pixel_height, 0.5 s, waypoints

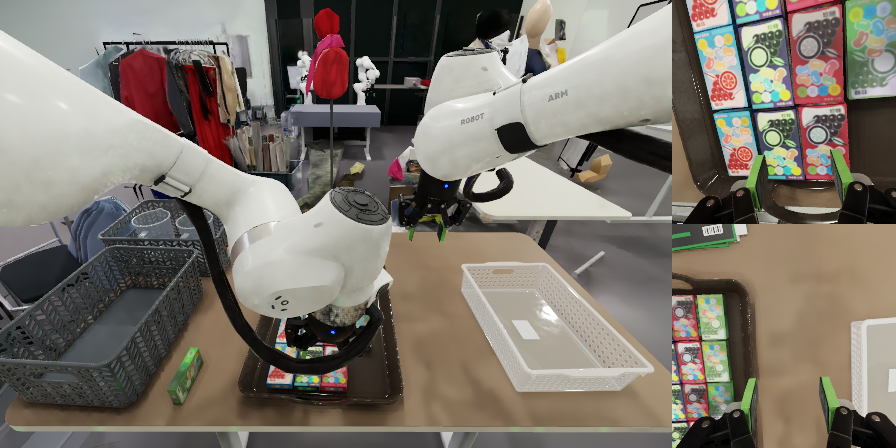R 192 343 540, 1 98 17, 100 0 -5, 58. L -24 478 344, -14 98 17, 99 15 -6, 58. Camera 532, 0 51 86, 100 0 0

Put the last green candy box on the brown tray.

R425235189500500500499 L198361092492501487501
